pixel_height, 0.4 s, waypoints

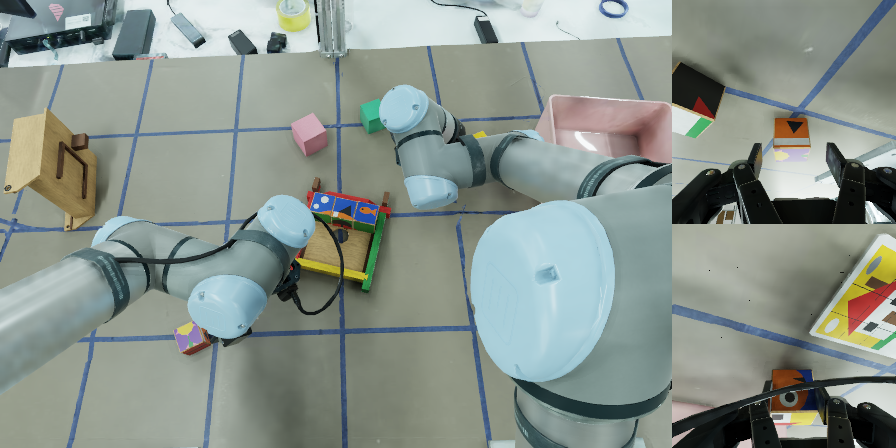R 254 771 518, 56 79 26, -42 0 91, 45. L -254 737 145, -55 79 -27, 44 0 -90, 65. Camera 801, -4 91 41, 100 4 0

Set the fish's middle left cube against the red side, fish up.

R471136088500500500460 L211321064500500500499
